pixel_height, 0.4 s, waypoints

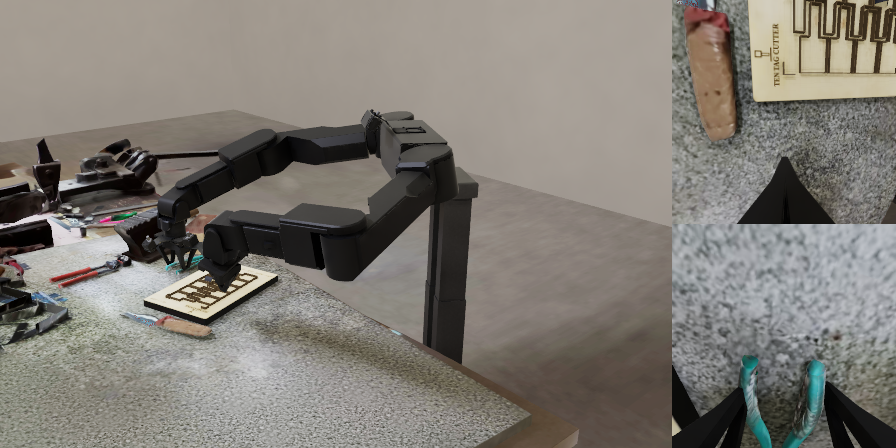R -432 762 1760, 1 100 -1, -81 1 58, 57. L -254 673 1430, -10 94 32, 50 -23 83, 0. Base. Camera 775, 0 34 94, 100 0 0

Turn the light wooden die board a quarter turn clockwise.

R180266013499497499520 L223287102500500500501 B500500500
